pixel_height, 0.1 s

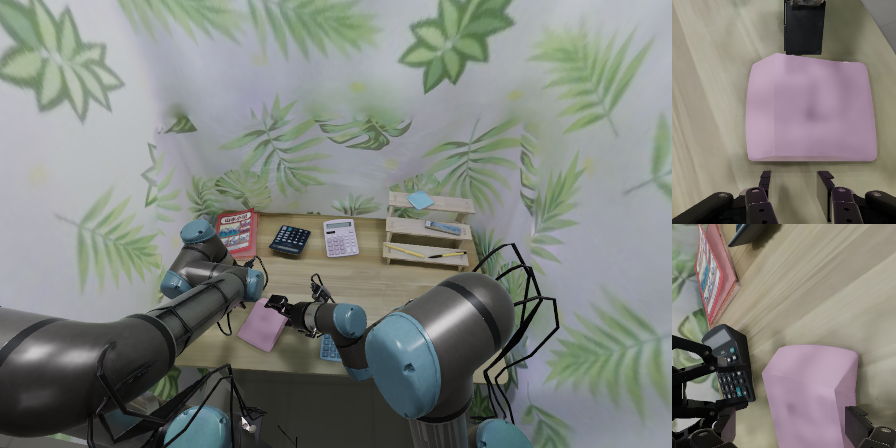R -156 911 399, -69 65 33, 58 76 -29, 88. L -259 928 453, 23 97 -11, -44 0 -90, 41. Camera 986, 2 77 63, 100 -2 0

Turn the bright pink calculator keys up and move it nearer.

R278317050500499500500 L247303033500500500499
